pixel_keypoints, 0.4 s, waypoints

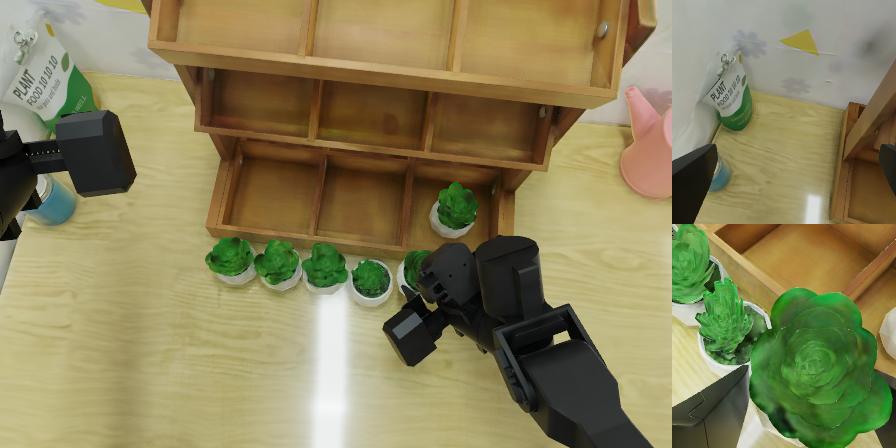R 114 71 688, -40 -26 88, 80 -57 20, 51. L -263 -81 467, -11 -53 84, 99 -13 5, 86. Camera 764, 0 -32 -95

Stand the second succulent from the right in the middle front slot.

R599582476538527487584502477 L143464500
